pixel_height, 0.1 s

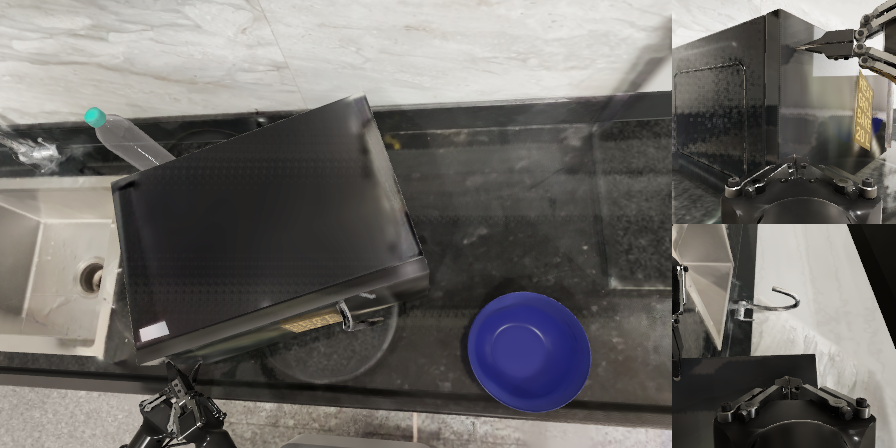R -371 674 -9, -59 0 81, 1 -100 0, 0. L -383 796 -12, 55 0 84, 84 -2 -55, 0. Camera 885, -17 95 27, 98 17 0

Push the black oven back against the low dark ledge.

R174358208500502499500 L197364090500499500500
